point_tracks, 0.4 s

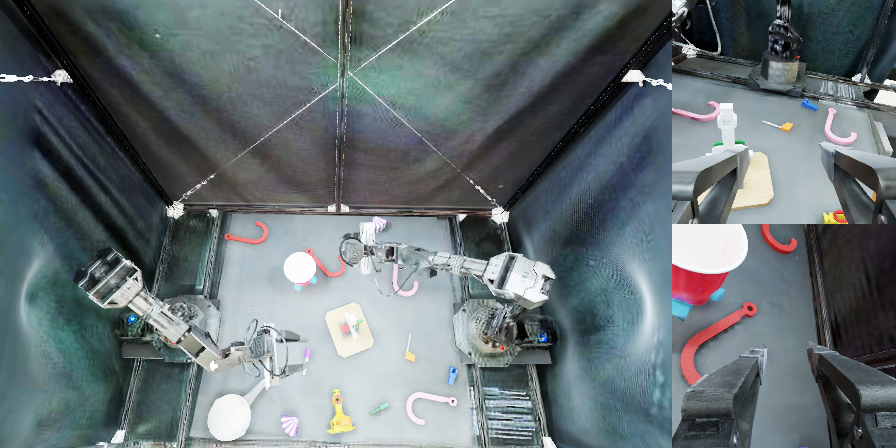R 18 62 1184, -77 -9 64, 6 -100 -8, 29. L -74 326 966, 96 1 30, 16 84 -53, 52. Camera 1240, 1 -44 -90
0: (373.5, 248.9, 1.107)
1: (341.3, 251.5, 1.186)
2: (342.2, 235.9, 1.182)
10: (259.3, 356.3, 0.930)
11: (308.7, 366.2, 0.947)
12: (305.5, 337.8, 0.985)

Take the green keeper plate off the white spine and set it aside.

0: (382.1, 252.9, 1.125)
1: (347.1, 259.2, 1.187)
2: (346.7, 243.9, 1.186)
10: (268.5, 349.9, 0.968)
11: (316.8, 351.2, 0.991)
12: (309.5, 324.6, 1.022)
